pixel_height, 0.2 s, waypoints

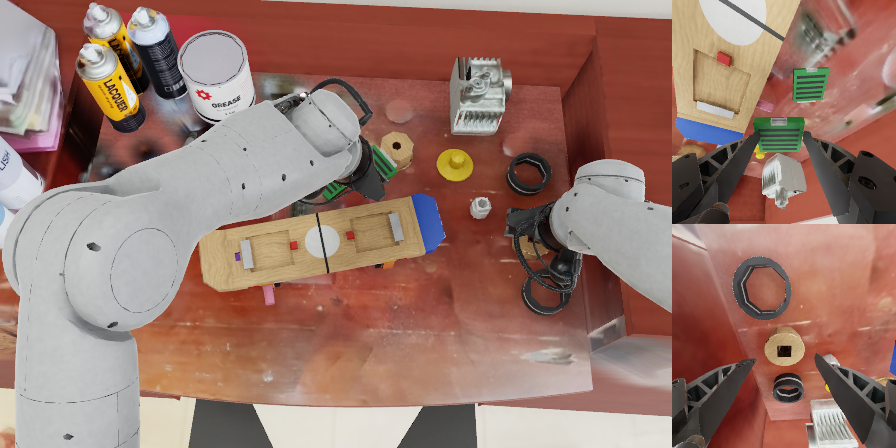R 322 897 346, 5 96 26, -99 0 16, 81. L 46 866 444, 30 90 31, -62 -6 78, 59. Camera 972, 0 93 38, 100 0 0

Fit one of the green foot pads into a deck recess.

R542236075500500500499 L369193098494524506459
